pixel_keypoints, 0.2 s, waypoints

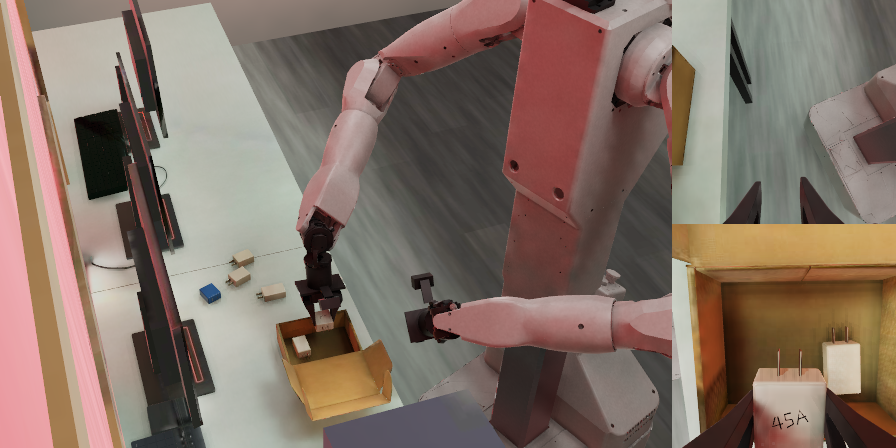R -30 215 1990, 7 91 41, -97 16 -19, 40. L 184 220 1921, -16 15 97, 97 -17 19, 23. Base. Head -44 60. Camera 1548, 0 -76 -65

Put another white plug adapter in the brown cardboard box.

R484575499499641499476647500 L598646500594647500573653500 B500500500
